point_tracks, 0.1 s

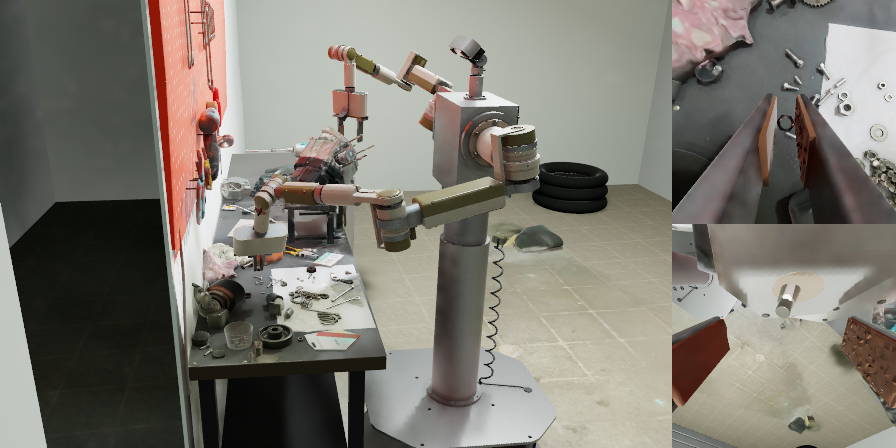R 53 -325 2367, 2 93 36, -74 -23 64, 84. L -235 125 1925, -14 62 77, 96 -9 25, 12. Camera 867, 0 -94 -34
0: (350.1, 104.3, 2.324)
1: (361.0, 138.7, 2.334)
2: (339.9, 134.6, 2.400)
10: (260.1, 241.4, 1.832)
11: (263.4, 264.7, 1.929)
12: (252.8, 265.8, 1.921)

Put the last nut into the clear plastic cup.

0: (350.0, 104.3, 2.324)
1: (361.0, 138.7, 2.334)
2: (340.0, 134.6, 2.400)
10: (259.3, 241.0, 1.831)
11: (261.1, 264.6, 1.926)
12: (253.9, 265.4, 1.921)
